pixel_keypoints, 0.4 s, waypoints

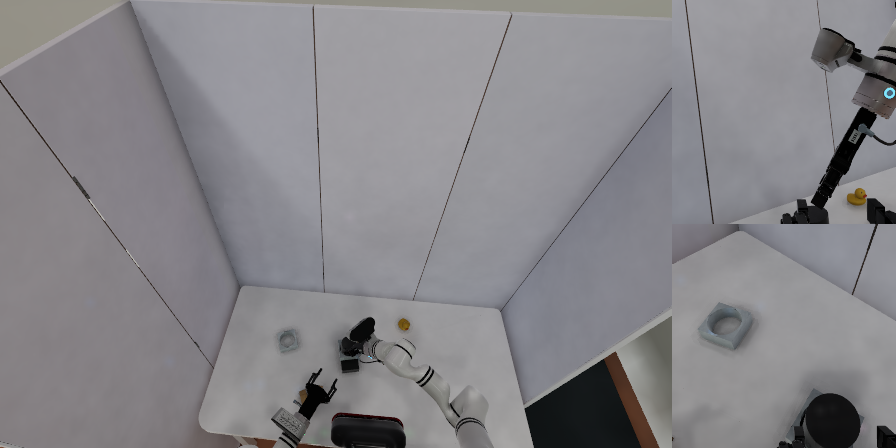R 64 439 1232, -36 23 90, 78 -47 43, 62. L -30 507 1117, 52 -61 60, 85 46 -27, 53. Camera 1353, 1 -67 -74

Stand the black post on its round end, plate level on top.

R527683543505689540522668539 L471780500499737501483720499
